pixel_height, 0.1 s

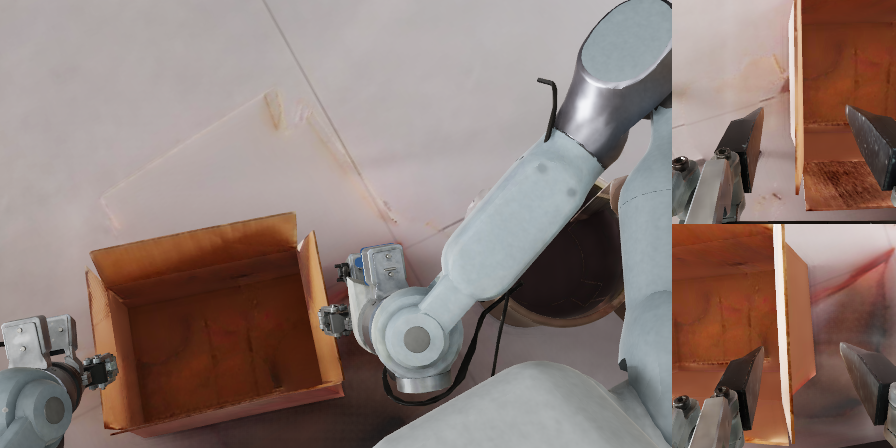R 11 1143 175, -24 95 22, 96 20 20, 52. L -333 1138 102, -6 97 26, 98 0 21, 53. Camera 1446, 0 97 25, 100 0 0

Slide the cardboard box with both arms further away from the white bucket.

R342312304500501501499 L089365308500500500499
